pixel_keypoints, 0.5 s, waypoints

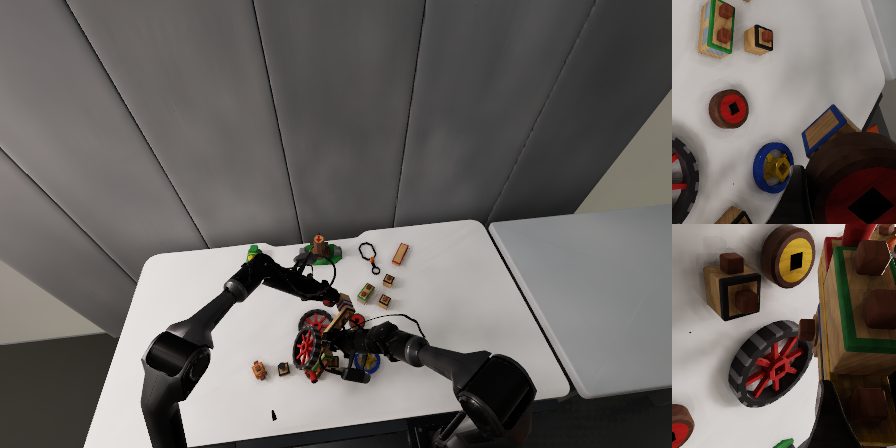R -14 322 867, -61 31 73, -78 -38 -50, 31. L -17 196 871, 77 41 49, 60 -19 -78, 51. Camera 1007, -3 -65 -76

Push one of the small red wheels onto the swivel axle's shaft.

R524675500498679491492677509 L458588499499609518491609482
